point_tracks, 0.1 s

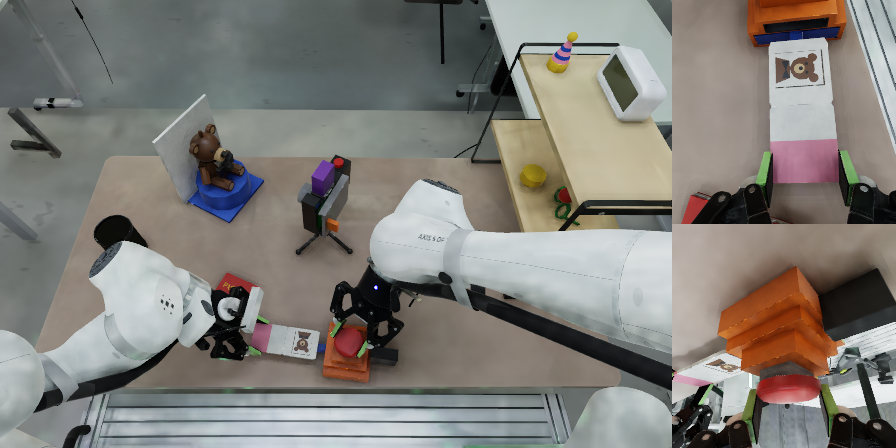R 24 222 794, -41 83 37, 79 53 -32, 55. L -157 230 855, 55 52 66, -15 83 -53, 57. Camera 879, 2 -53 -85
0: (377.1, 292.5, 0.750)
1: (333.2, 329.3, 0.806)
2: (365.0, 353.9, 0.782)
10: (215.1, 314.9, 0.776)
11: (254.0, 356.0, 0.834)
12: (263.3, 318.8, 0.875)

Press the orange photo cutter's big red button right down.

0: (377.1, 292.6, 0.750)
1: (341.3, 335.7, 0.800)
2: (356.5, 347.5, 0.789)
10: (215.0, 315.0, 0.776)
11: (256.4, 346.2, 0.844)
12: (261.0, 328.0, 0.864)
